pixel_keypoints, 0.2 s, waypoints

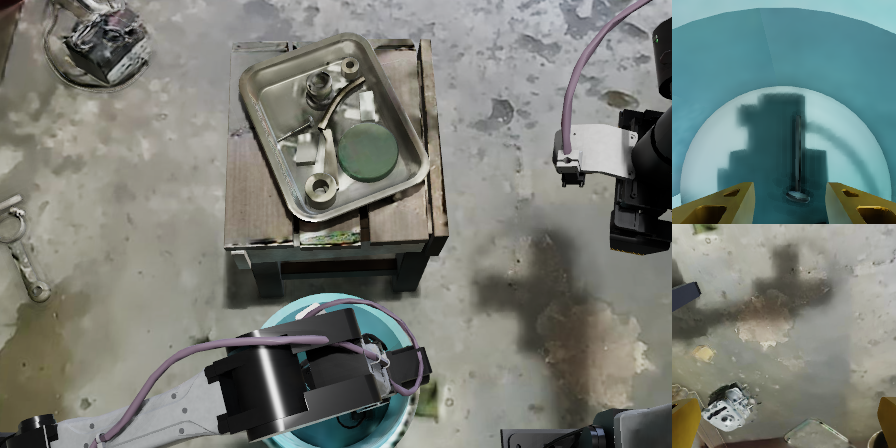R 321 -33 758, 1 33 94, 20 -93 32, 91. L -20 212 1083, -28 -3 96, 82 -53 22, 33. Camera 1201, 0 -32 -95

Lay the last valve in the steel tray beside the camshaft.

R837386500784523501790393499 L512725521503683519475715518
